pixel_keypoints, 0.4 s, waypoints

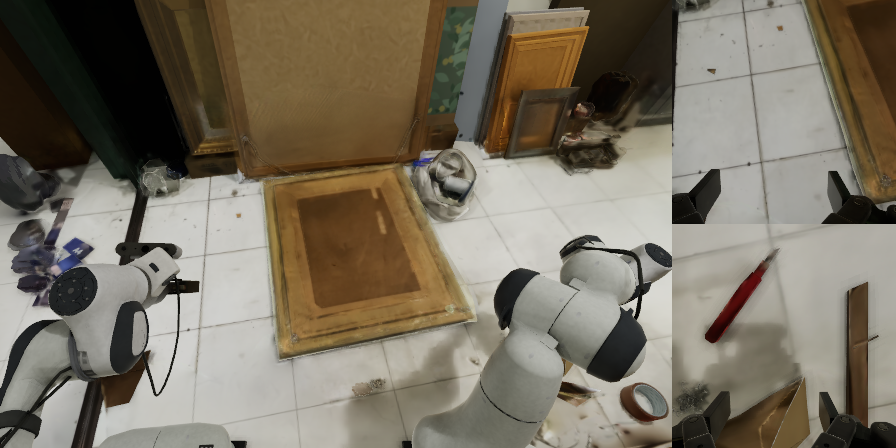R 757 267 1076, 0 55 83, 100 2 -2, 76. L -399 154 831, -3 16 99, 100 2 3, 88. Camera 1165, 1 -62 -79

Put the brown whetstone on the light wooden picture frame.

R775618562739640551764641552
